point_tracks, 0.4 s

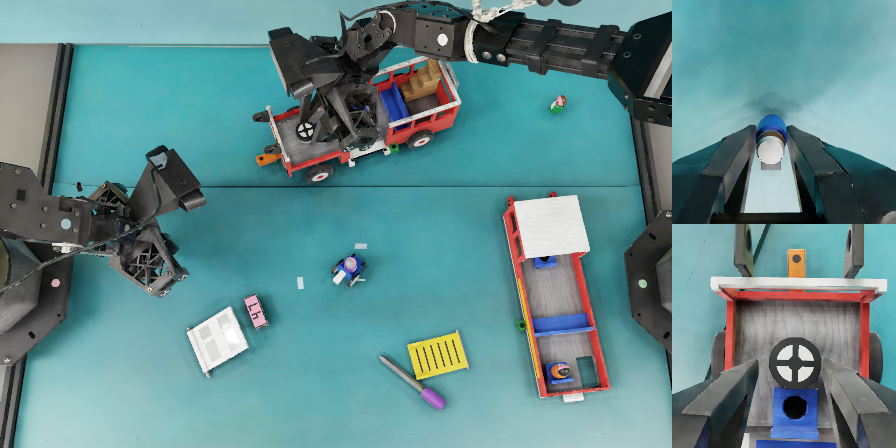R -35 -130 809, -50 45 74, -38 -88 28, 34. L -232 28 809, 20 14 97, 62 74 -23, 16. Camera 809, -1 -29 -96
0: (356.7, 71.9, 0.719)
1: (317.5, 145.0, 0.801)
2: (303.1, 111.6, 0.816)
10: (115.4, 233.9, 0.693)
11: (172.4, 254.4, 0.805)
12: (157.7, 234.6, 0.814)

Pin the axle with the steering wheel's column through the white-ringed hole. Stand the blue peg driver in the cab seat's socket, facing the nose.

0: (402.7, 44.1, 0.673)
1: (348.9, 120.3, 0.754)
2: (335.4, 84.7, 0.767)
10: (111.9, 208.2, 0.632)
11: (172.0, 228.3, 0.746)
12: (163.7, 215.9, 0.751)
